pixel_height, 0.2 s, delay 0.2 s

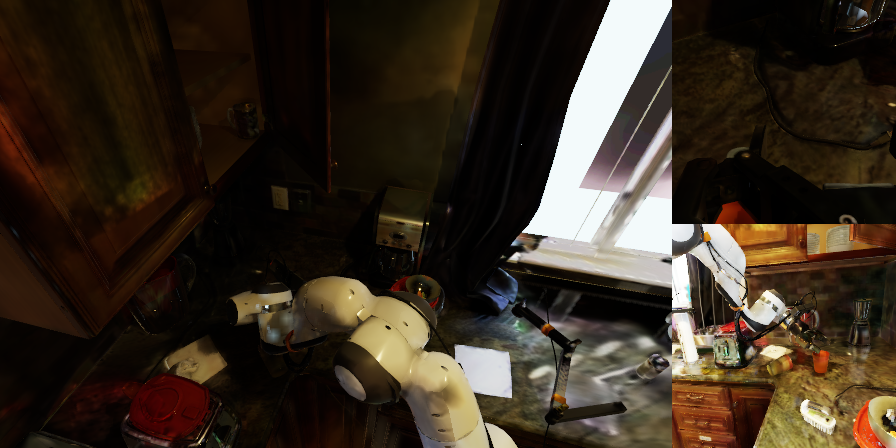R -75 912 789, 58 49 64, 73 2 -68, 88. Camera 1062, 0 62 79, 100 0 0

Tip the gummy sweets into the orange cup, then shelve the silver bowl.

R334290164502509504500
